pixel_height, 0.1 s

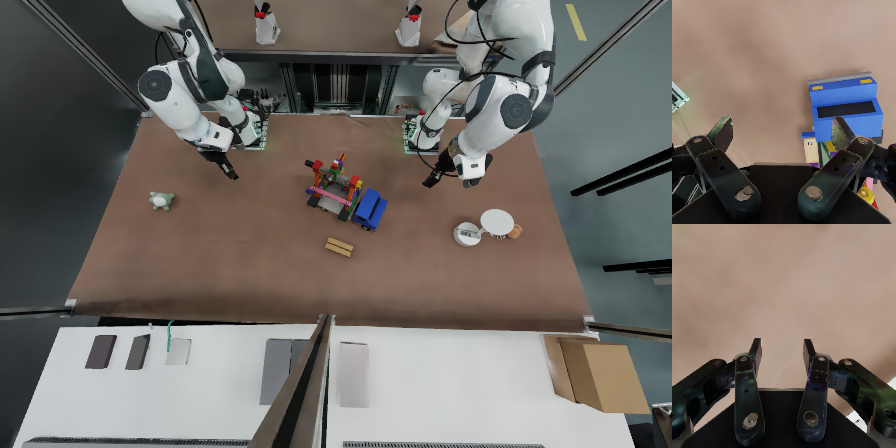R -384 686 428, 1 100 0, 58 0 -81, 44. L 351 688 416, -7 99 14, -59 8 -80, 84. Camera 1053, 0 95 31, 100 0 0

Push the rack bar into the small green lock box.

R231172363499500500500 L430176364500500500501
